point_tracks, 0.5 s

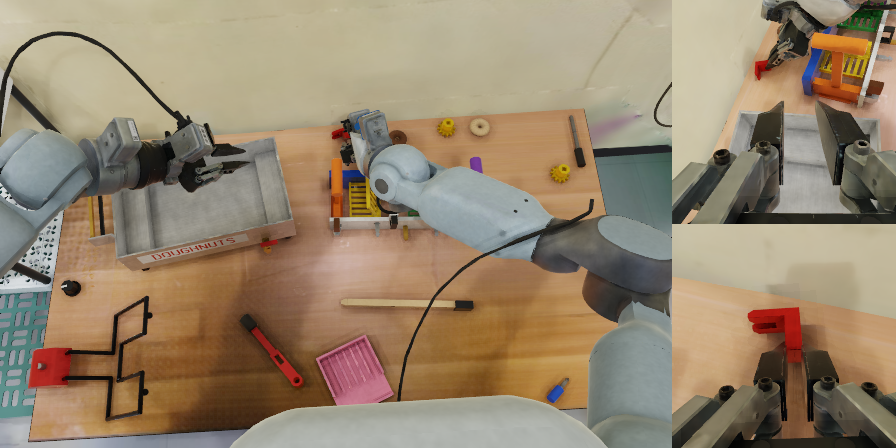R 27 -182 1102, -25 -34 91, 93 -34 14, 10. L -154 -108 833, 69 -15 71, 39 90 -19, 20. Camera 965, 0 -38 -92
0: (365.6, 151.3, 0.993)
1: (342.2, 141.9, 1.100)
2: (354.9, 137.5, 1.104)
10: (174.9, 162.1, 0.748)
11: (246.2, 168.6, 0.830)
12: (237.5, 146.9, 0.837)

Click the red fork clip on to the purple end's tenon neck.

0: (375.9, 136.7, 0.936)
1: (352.6, 127.1, 1.043)
2: (361.7, 124.2, 1.046)
10: (178.1, 161.0, 0.747)
11: (249.3, 167.9, 0.829)
12: (240.2, 145.5, 0.836)
